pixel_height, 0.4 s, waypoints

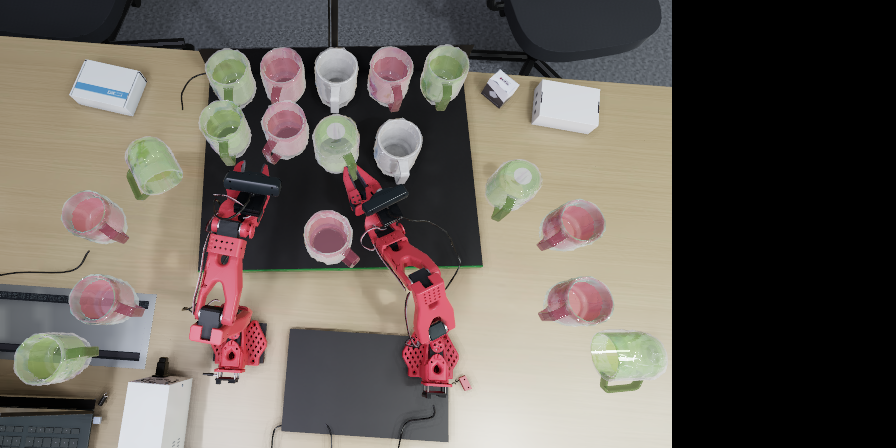R 25 819 324, -43 8 90, 90 1 43, 11. L -144 737 298, 15 53 84, 98 1 -18, 35. Camera 919, 0 97 25, 100 0 0

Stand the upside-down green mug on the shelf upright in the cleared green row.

R365153158482512548489 L254168183500500500501
